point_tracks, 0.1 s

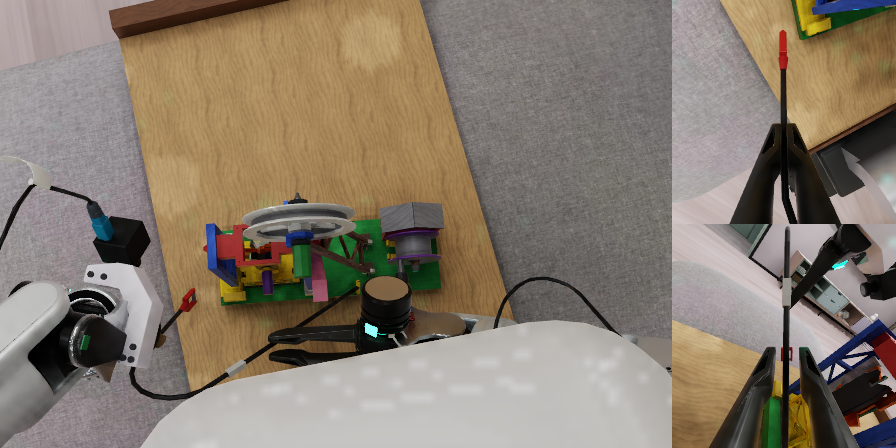R -50 112 660, -100 -5 7, 1 -87 -49, 15. L -170 107 666, 22 24 94, 96 14 -26, 4. Camera 781, 0 -20 -98
0: (413.0, 354.1, 0.651)
1: (282.4, 361.3, 0.668)
2: (281.2, 331.0, 0.651)
10: (80.2, 325.3, 0.553)
11: (164.1, 341.5, 0.663)
12: (141.5, 336.8, 0.669)

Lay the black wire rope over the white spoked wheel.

0: (410.7, 354.1, 0.651)
1: (280.2, 361.8, 0.668)
2: (278.8, 330.8, 0.651)
10: (80.0, 325.3, 0.553)
11: (162.3, 341.0, 0.663)
12: (143.2, 337.1, 0.669)
